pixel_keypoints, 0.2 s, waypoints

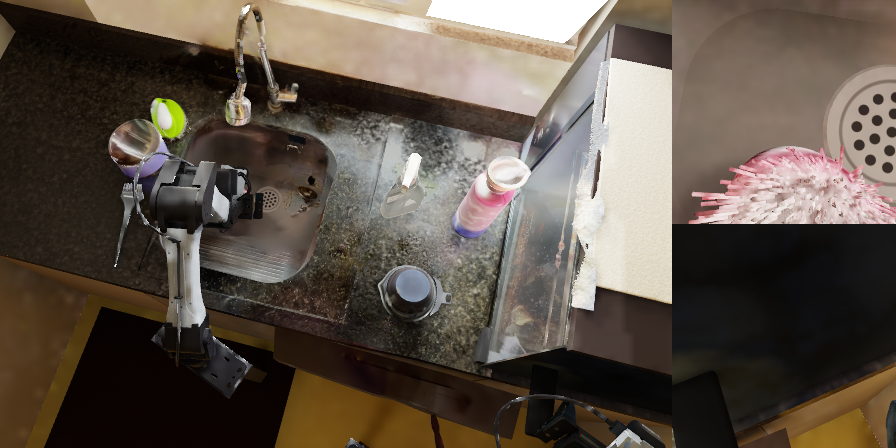R 389 300 764, 46 -46 76, 81 57 -15, 98. L -260 -62 1389, 3 -18 98, 100 7 -2, 98. Camera 1118, 0 -33 -94

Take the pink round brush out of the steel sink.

L396477502427469502385465502
